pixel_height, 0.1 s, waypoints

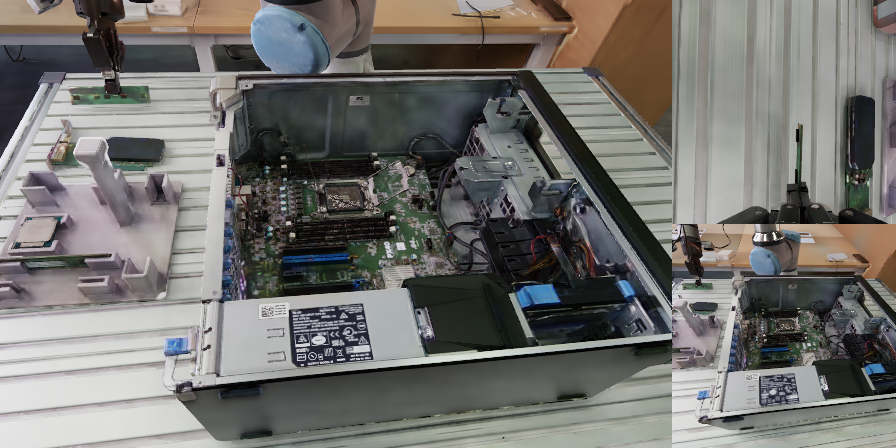R -368 450 654, 8 82 -57, 11 -57 -81, 2. Camera 493, 5 78 63, 100 -7 0

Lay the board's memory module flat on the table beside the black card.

R114092034501500499498
